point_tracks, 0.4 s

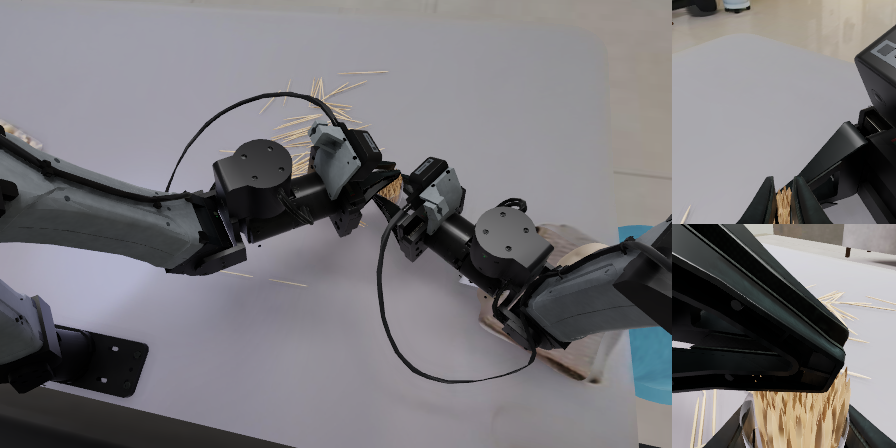R 72 -47 563, -67 -59 45, 71 -67 19, 38. L 66 -67 523, 89 -33 32, 44 82 -37, 10. Camera 550, -10 -36 -93
0: (458.7, 242.5, 0.509)
1: (373.7, 203.8, 0.557)
2: (402.9, 176.0, 0.568)
10: (301.9, 200.9, 0.484)
11: (393.1, 181.2, 0.518)
12: (381.8, 163.1, 0.529)

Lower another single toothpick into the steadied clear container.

0: (466.5, 244.8, 0.497)
1: (381.0, 204.1, 0.548)
2: (406.9, 179.3, 0.558)
10: (275.9, 186.6, 0.419)
11: (376.2, 168.7, 0.467)
12: (362.1, 150.4, 0.480)
